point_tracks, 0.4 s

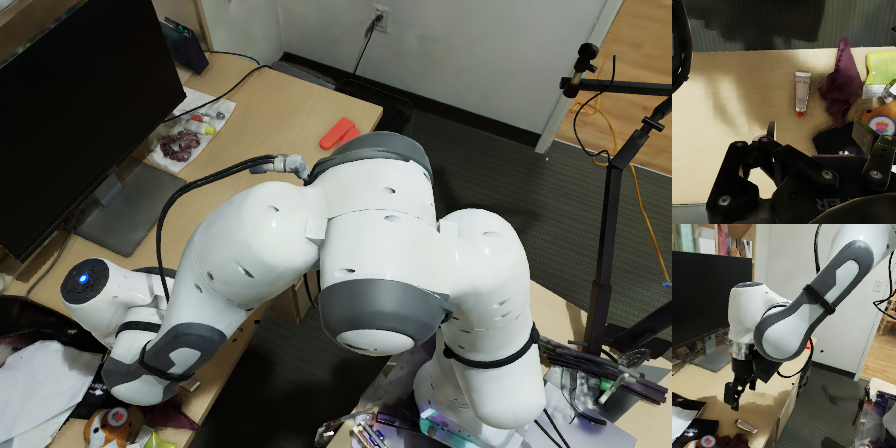R -331 253 981, 1 53 85, -46 76 -47, 88. Camera 1092, -1 -52 -85
0: (139.1, 336.8, 0.879)
1: (177.2, 334.0, 1.006)
2: (142.0, 384.4, 0.956)

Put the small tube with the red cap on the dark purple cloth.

0: (139.7, 336.3, 0.878)
1: (178.2, 333.4, 1.005)
2: (143.0, 383.6, 0.956)
